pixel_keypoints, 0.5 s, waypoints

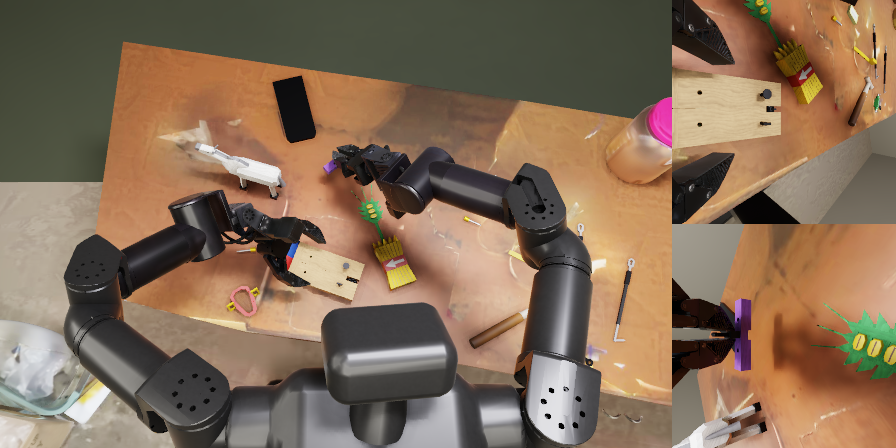R 9 -170 1348, -47 -29 83, -76 61 -22, 9. L -42 96 1294, 66 46 60, -34 89 -31, 99. Camera 1315, 1 -32 -95

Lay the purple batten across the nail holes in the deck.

R529410500507392499501399500 L392525457422598458443521461
